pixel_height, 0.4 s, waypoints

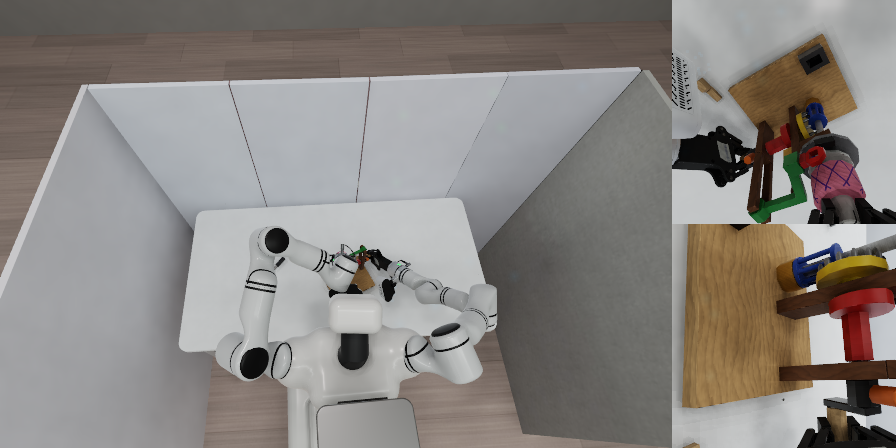R 149 1303 571, -52 56 64, -26 -82 51, 16. L 31 1130 487, 2 86 50, -100 0 5, 23. Camera 1356, 1 88 48, 100 -1 0

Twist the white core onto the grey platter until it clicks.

R370255053500500500484 L342258217499503500477
